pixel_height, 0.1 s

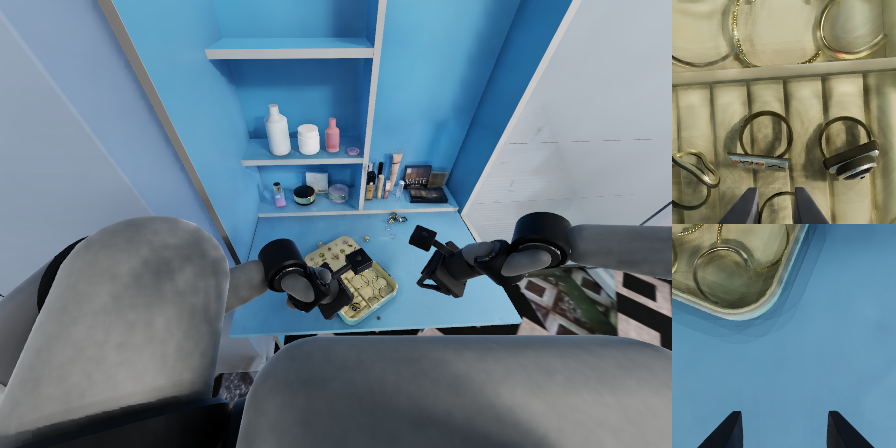R 202 474 287, -39 89 25, 54 0 84, 29. L 16 515 260, 40 89 23, 51 -1 -86, 12. Base. Camera 563, 0 72 70, 100 0 0

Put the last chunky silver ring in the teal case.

R424279089500500500499 L344301043499500499496 B500500500
